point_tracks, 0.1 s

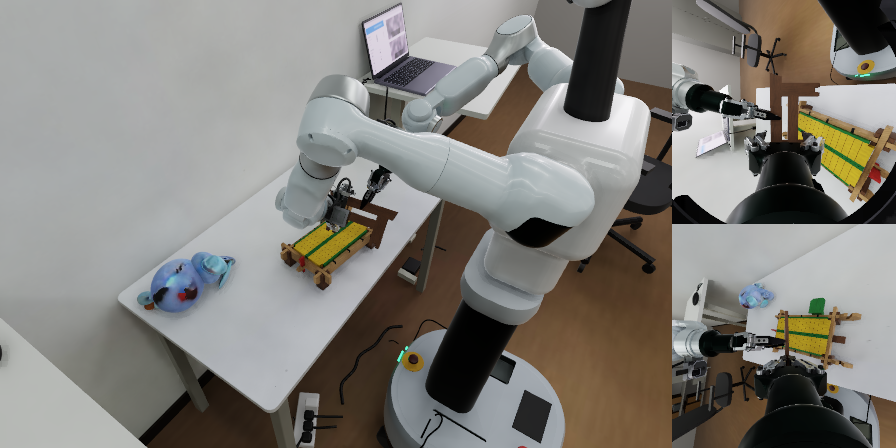R 78 -51 1190, -50 84 22, 37 -2 93, 8. L 37 -46 1195, 37 -1 93, -29 95 13, 81. Camera 962, 0 -74 -67
0: (384.7, 170.7, 1.163)
1: (361.2, 206.3, 1.177)
2: (364.3, 206.6, 1.203)
10: (333.1, 207.2, 1.084)
11: (343.7, 224.7, 1.202)
12: (354.0, 191.6, 1.189)

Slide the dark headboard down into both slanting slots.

0: (384.7, 170.6, 1.163)
1: (361.7, 206.4, 1.180)
2: (363.8, 206.5, 1.199)
10: (329.5, 207.4, 1.060)
11: (340.5, 225.3, 1.179)
12: (350.9, 191.2, 1.165)
